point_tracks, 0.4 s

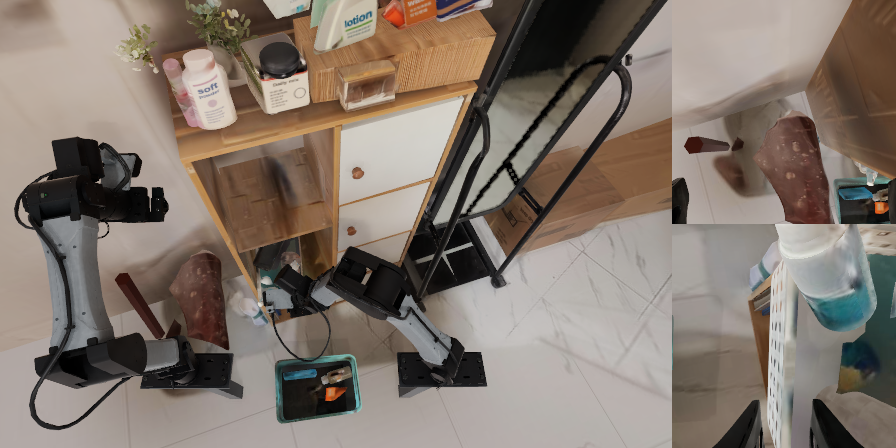R -136 226 1140, -42 24 88, -15 -97 19, 26. L -409 -36 797, -3 0 100, 100 -2 3, 98. Camera 1548, 1 -48 -88
0: (304.1, 296.7, 1.035)
1: (291.4, 307.2, 1.136)
2: (289.4, 291.9, 1.145)
10: (107.1, 203.6, 0.677)
11: (168.6, 206.3, 0.799)
12: (111.2, 207.6, 0.796)

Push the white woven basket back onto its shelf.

0: (303.0, 296.5, 1.054)
1: (290.5, 305.8, 1.155)
2: (288.7, 292.3, 1.163)
10: (107.0, 203.6, 0.677)
11: (168.5, 206.2, 0.799)
12: (111.2, 207.5, 0.796)
